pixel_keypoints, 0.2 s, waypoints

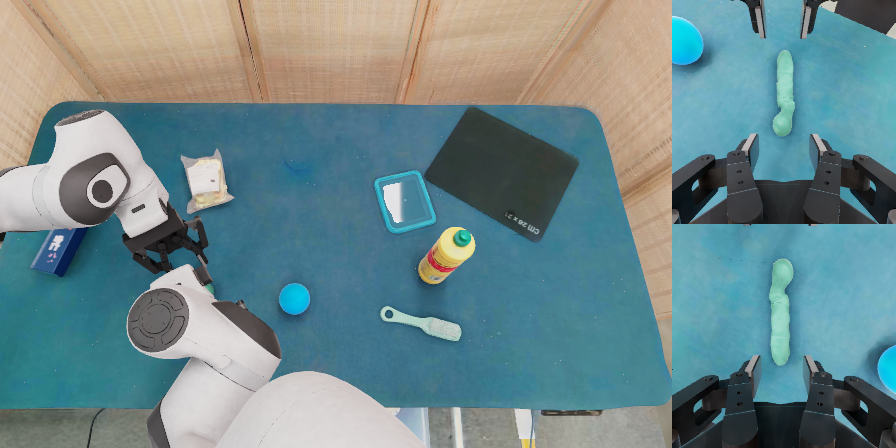R -216 192 756, -7 27 96, 85 -48 20, 38. L -290 84 804, 26 73 63, -85 48 -21, 46. Camera 860, 2 -35 -94

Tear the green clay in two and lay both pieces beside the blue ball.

R368649505369664505397640505 L323498500339576501370551500
